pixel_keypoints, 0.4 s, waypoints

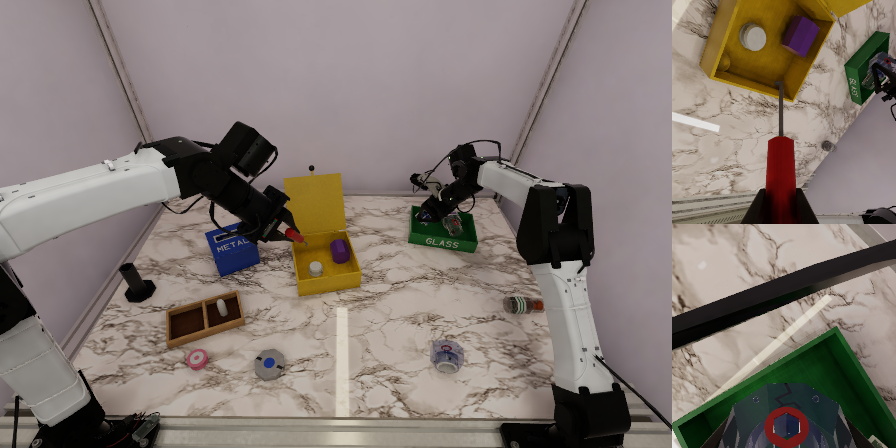R 268 -32 937, -40 40 83, 67 -49 56, 61. L -88 19 621, 53 45 71, 58 -81 9, 18. Camera 643, 2 -76 -65

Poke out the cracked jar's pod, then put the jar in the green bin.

R616467519580508509596486519 L412469500459509499453521501
